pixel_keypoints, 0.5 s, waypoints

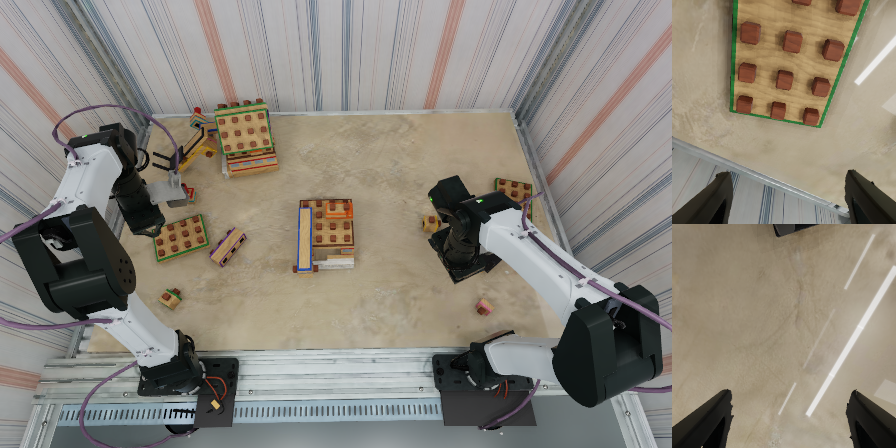R 248 86 812, 9 41 91, 41 81 -41, 58. L -419 -1 840, -12 52 85, 55 74 -38, 59. Camera 845, -1 -49 -87

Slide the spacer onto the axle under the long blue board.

R641589457625576466654623462 L310414557322486544320442553
